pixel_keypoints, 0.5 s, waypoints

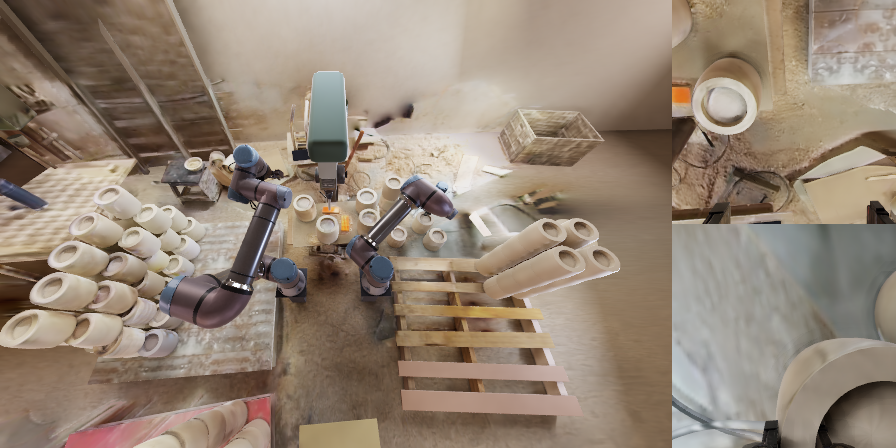R 687 -84 1674, -1 51 86, -25 83 -50, 26. L -316 -219 1040, -3 3 100, -100 0 -3, 88. Camera 1534, 0 -51 -86

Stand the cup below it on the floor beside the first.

R595471501589483497589486505
